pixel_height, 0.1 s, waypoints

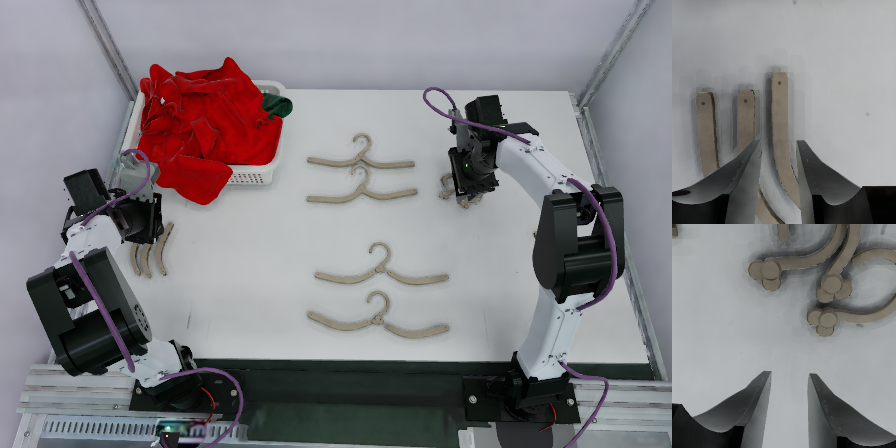R 264 883 559, -7 94 33, 98 1 19, 24. L -389 884 489, 16 74 65, 97 0 -24, 25. Camera 947, -1 87 48, 100 1 0

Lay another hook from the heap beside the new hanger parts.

R465178072512478502499 L156226063501500500499
